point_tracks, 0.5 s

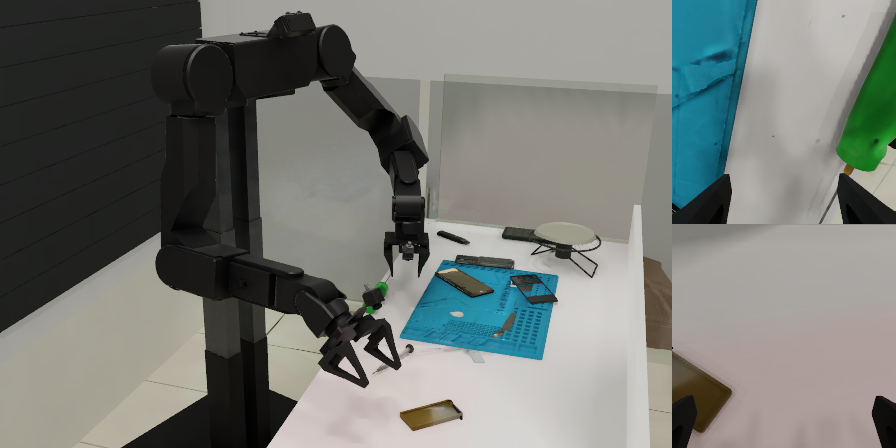R 73 248 1284, 63 69 -35, -59 13 -80, 99. L 166 114 1821, 0 93 36, -100 -2 5, 60. Base. Camera 797, 0 -94 -34
0: (334.1, 319.0, 1.326)
1: (397.5, 361.7, 1.332)
2: (359.3, 381.8, 1.237)
10: (407.3, 224.9, 1.778)
11: (388.9, 271.4, 1.823)
12: (422.3, 272.3, 1.819)
base: (0.000, 0.000, 0.000)

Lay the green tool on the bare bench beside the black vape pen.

0: (334.1, 319.0, 1.326)
1: (397.4, 361.7, 1.332)
2: (359.1, 381.8, 1.237)
10: (387.8, 228.3, 1.756)
11: (369.8, 274.2, 1.807)
12: (403.7, 277.3, 1.791)
base: (0.000, 0.000, 0.001)
